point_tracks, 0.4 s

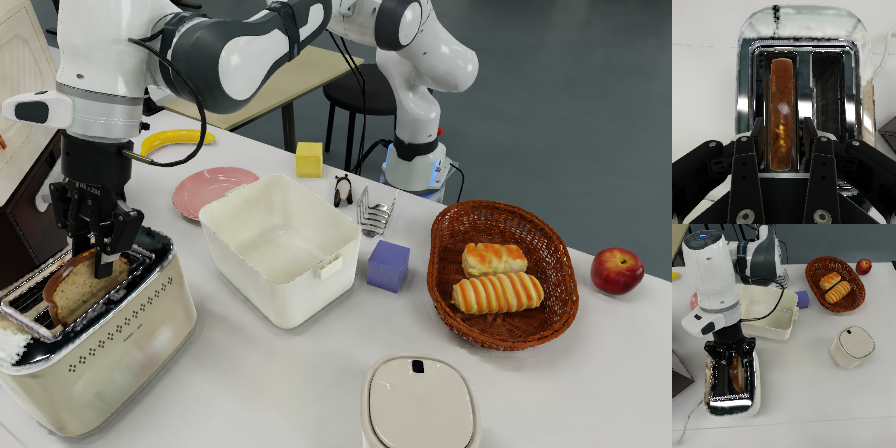R -311 50 580, -21 93 31, -87 -32 37, 40. Camera 626, 0 -76 -65
0: (97.4, 172.8, 0.543)
1: (108.7, 271.7, 0.569)
2: (76.8, 255.0, 0.591)

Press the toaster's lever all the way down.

0: (99.1, 168.4, 0.543)
1: (111.1, 267.3, 0.570)
2: (79.4, 251.1, 0.591)
